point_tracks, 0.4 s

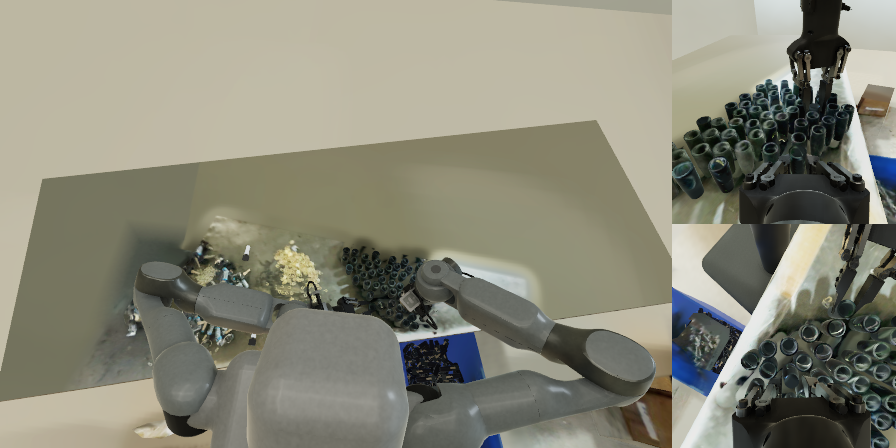R 227 255 1142, -2 41 91, -63 -71 31, 29. L 111 259 1147, 80 -1 61, 31 87 -39, 22. Camera 1190, 2 -42 -91
0: (417.9, 297.4, 1.033)
1: (415.0, 312.6, 1.134)
2: (404.0, 300.2, 1.150)
10: (341.5, 313.7, 1.075)
11: (374.2, 314.0, 1.139)
12: (369.5, 301.1, 1.155)

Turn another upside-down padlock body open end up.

0: (418.2, 297.8, 1.033)
1: (415.3, 313.0, 1.135)
2: (404.3, 300.6, 1.150)
10: (341.5, 313.7, 1.076)
11: (373.1, 310.6, 1.145)
12: (370.8, 304.4, 1.152)
